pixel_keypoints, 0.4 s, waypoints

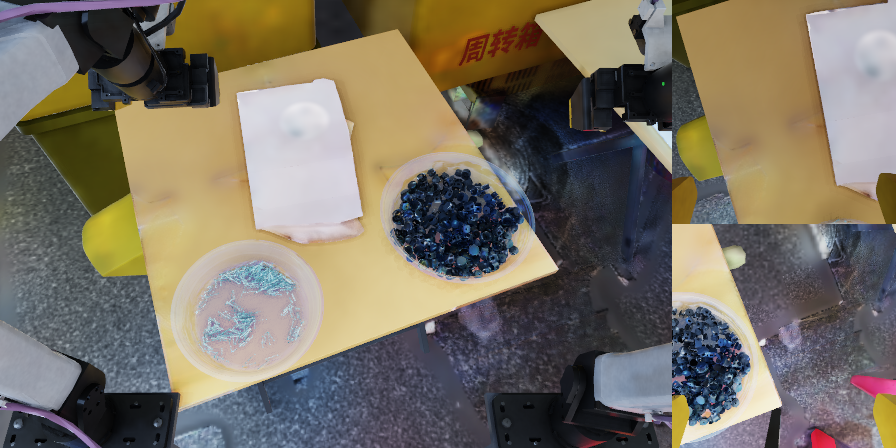R 352 -131 632, -1 8 100, 100 1 1, 92. L -217 -166 660, -2 2 100, 100 -4 2, 89. Camera 716, 1 -52 -86

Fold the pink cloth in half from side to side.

R852290500738340500833341500 L275260489361314489271314492
